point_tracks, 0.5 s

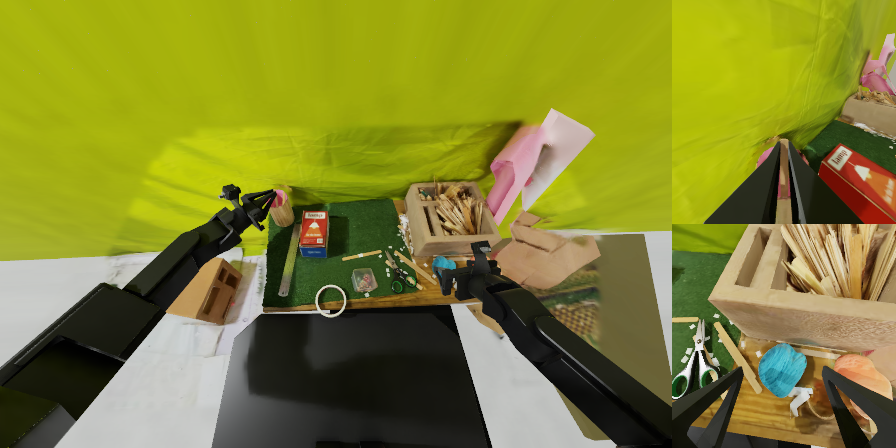R 313 115 567, -12 -24 96, 98 -16 8, 91. L -176 -81 583, 64 -65 41, 77 55 -32, 8. Base. Camera 605, 0 -50 -87
0: (490.7, 291.9, 0.452)
1: (433.9, 271.2, 0.563)
2: (473.1, 263.7, 0.572)
10: (235.3, 222.9, 0.534)
11: (275.2, 196.9, 0.579)
12: (268.2, 191.7, 0.588)
base: (0.000, 0.000, 0.000)

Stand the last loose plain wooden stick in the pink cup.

0: (490.6, 292.0, 0.452)
1: (433.7, 271.3, 0.563)
2: (473.1, 263.7, 0.572)
10: (236.6, 222.4, 0.535)
11: (280.3, 199.3, 0.573)
12: (265.9, 188.3, 0.592)
